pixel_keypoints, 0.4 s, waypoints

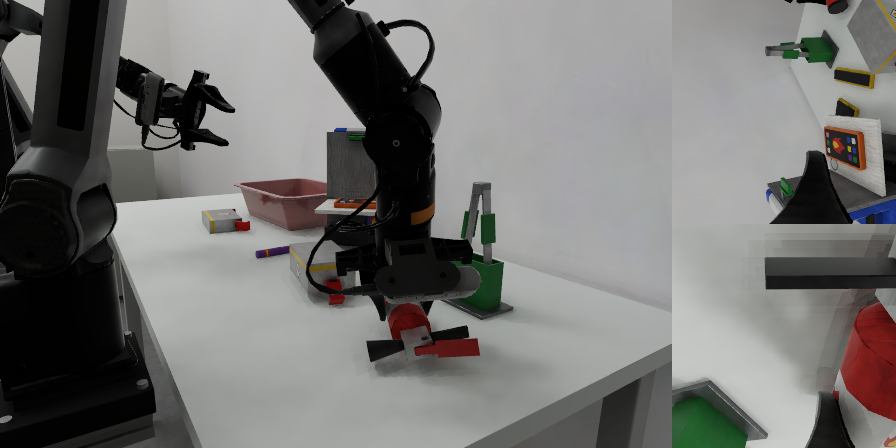R 79 94 522, 9 81 58, -100 10 2, 43. L -202 -175 790, 82 44 -37, -30 88 37, 54. Camera 243, 0 -97 -22

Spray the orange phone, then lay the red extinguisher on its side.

R560503503565624506548626504 L341319500383384501391321498
